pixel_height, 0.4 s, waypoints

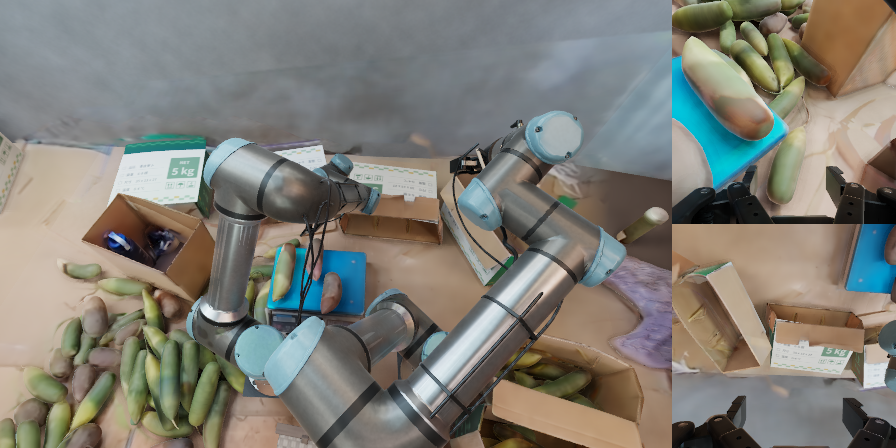R 320 643 525, 1 86 50, -100 0 2, 88. L -150 1113 651, -54 78 -30, -66 -17 74, 66. Camera 1272, -1 86 51, 100 1 0

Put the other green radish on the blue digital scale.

R476171629500500500501 L297234077454525487499
